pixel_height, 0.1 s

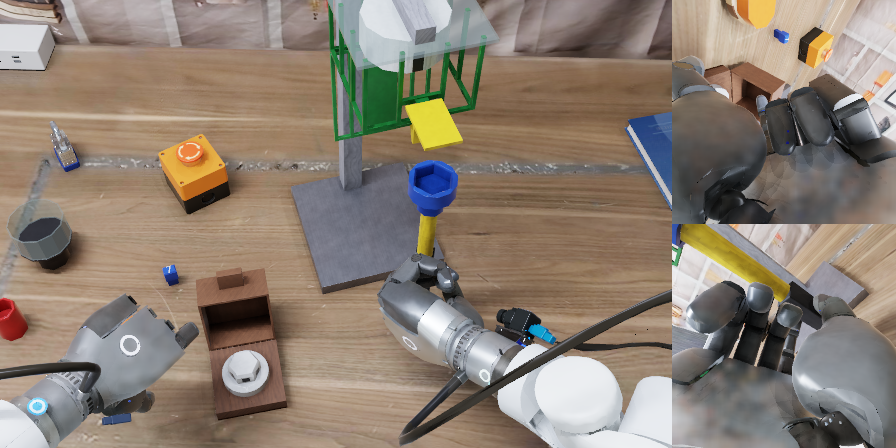R 90 781 525, 14 20 97, 99 4 -15, 18, tips -45 -146 237, -46 -176 237, -11 -127 172, 11 -127 167, 23 -134 139. L -214 788 410, -26 83 49, 47 -34 82, 68, tips -82 126 220, -82 209 221, -32 148 127, -13 150 125, 2 166 111. Camera 892, -2 80 61, 100 2 0

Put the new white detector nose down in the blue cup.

R424270110500500500482t500500500i500501500m500500500r500500500 L169373104507511511503t500501500i500500500m500500500
